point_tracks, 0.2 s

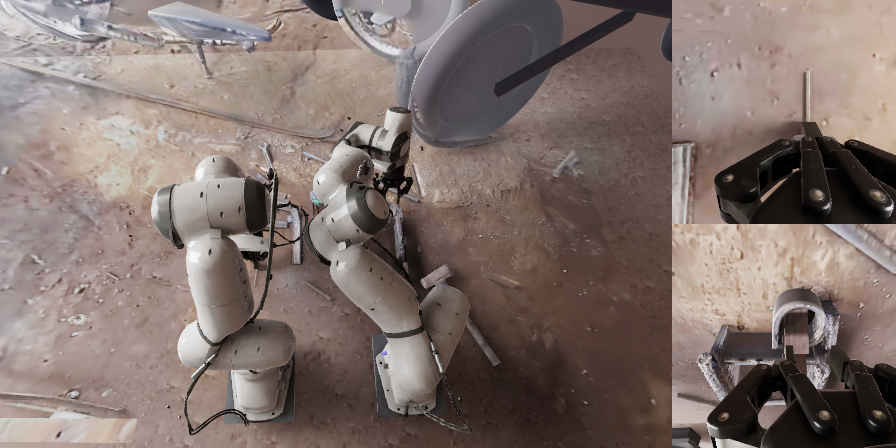R 197 -85 1354, 2 75 66, 100 -2 -1, 46. L -282 146 1344, 0 80 59, -100 -2 2, 3. Camera 1269, 1 -46 -89
0: (393.6, 172.3, 1.274)
1: (381.7, 200.5, 1.354)
2: (400.1, 200.2, 1.353)
10: (252.3, 238.6, 1.272)
11: (253.4, 264.9, 1.344)
12: (259.8, 265.0, 1.343)

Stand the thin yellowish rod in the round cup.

0: (402.4, 166.8, 1.251)
1: (389.9, 195.7, 1.333)
2: (408.5, 195.2, 1.332)
10: (256.0, 234.7, 1.255)
11: (257.5, 261.5, 1.326)
12: (263.0, 262.1, 1.324)
